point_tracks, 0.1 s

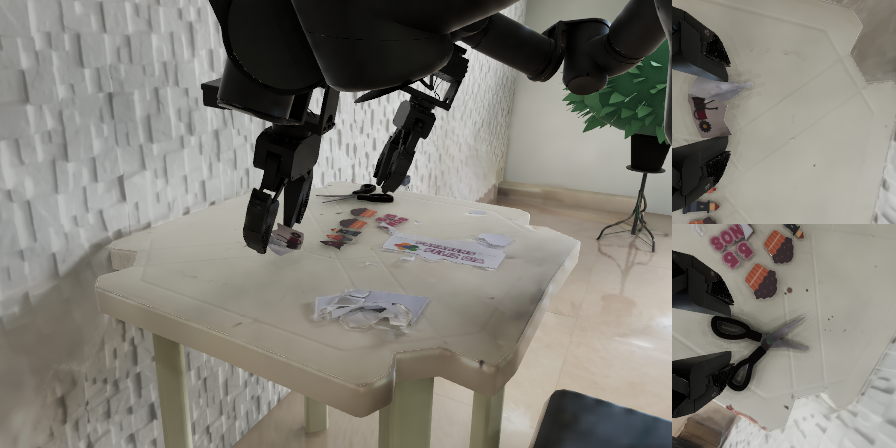R 91 -76 1024, -41 87 27, -13 -34 93, 44. L -85 22 736, -18 86 47, 39 -38 84, 65. Camera 305, 0 -94 -34
0: (410.0, 127.9, 0.992)
1: (386.2, 189.4, 0.994)
2: (379.3, 180.5, 1.053)
10: (286.8, 161.3, 0.679)
11: (288.9, 228.3, 0.772)
12: (259.5, 253.0, 0.700)

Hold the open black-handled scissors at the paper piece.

0: (409.4, 135.0, 0.984)
1: (383.0, 196.3, 0.989)
2: (380.2, 186.7, 1.052)
10: (277.6, 158.1, 0.676)
11: (282.7, 225.7, 0.765)
12: (252.9, 244.2, 0.715)
